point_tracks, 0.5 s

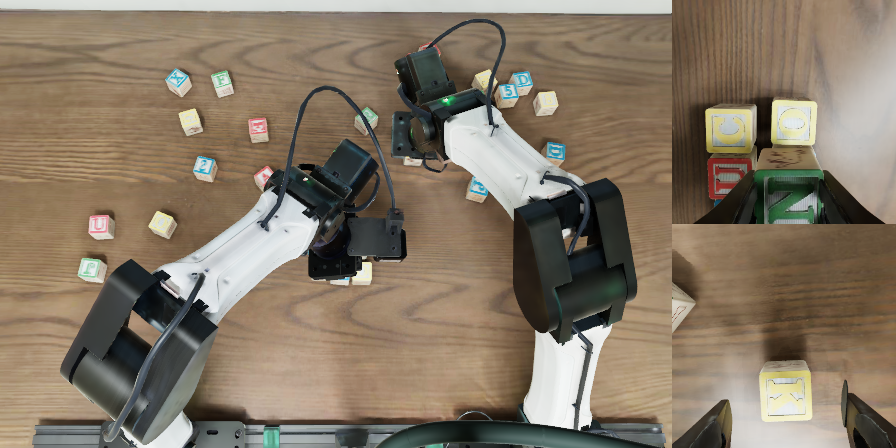R 134 -135 947, -1 -4 100, 100 4 1, 52. L 19 51 861, 27 34 90, 1 94 -35, 29. Camera 911, 2 -33 -94
0: (431.0, 131.6, 0.827)
1: (396.0, 139.6, 0.947)
2: (440.4, 141.7, 0.948)
10: (325.2, 232.2, 0.753)
11: (349.2, 274.4, 0.852)
12: (348.4, 242.9, 0.869)

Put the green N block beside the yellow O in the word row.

0: (428.3, 135.1, 0.837)
1: (394.0, 143.7, 0.957)
2: (438.0, 145.3, 0.958)
10: (340.0, 237.1, 0.753)
11: (364.8, 274.6, 0.854)
12: (364.1, 246.4, 0.868)
